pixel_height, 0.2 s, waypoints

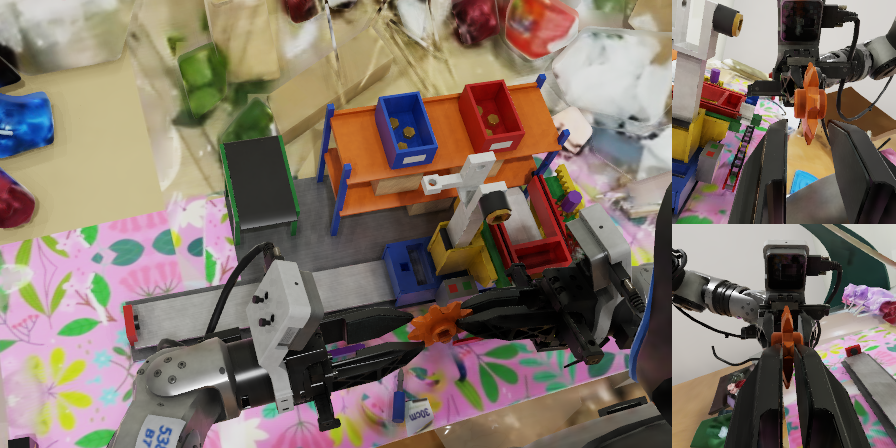R 153 538 198, -97 -17 -18, -22 32 92, 6. L 105 546 186, 96 -6 26, 23 -33 -92, 22. Camera 715, 9 89 45, 100 -10 0

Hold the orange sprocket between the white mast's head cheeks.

R469317177500500500494 L406337168500501500499
